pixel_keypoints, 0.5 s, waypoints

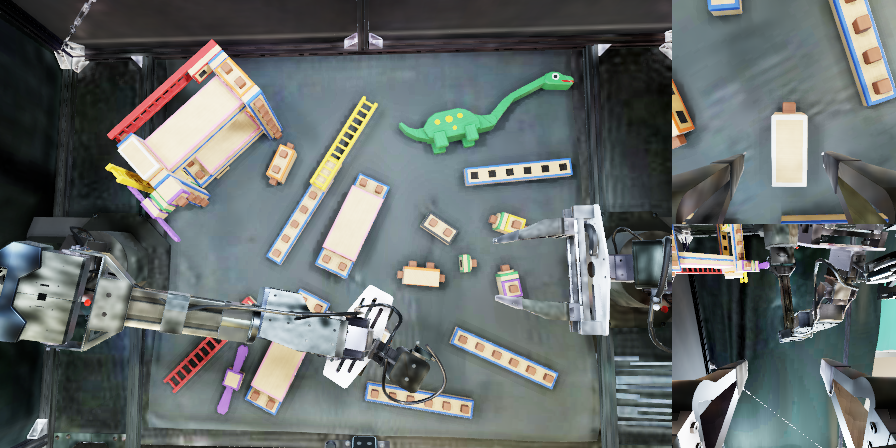R 204 54 549, -100 0 7, -1 99 -14, 61. L 59 184 767, 30 22 93, -47 88 -6, 57. Camera 862, -6 -10 -99

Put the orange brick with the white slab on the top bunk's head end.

R770568500 L516660550523686544542632544
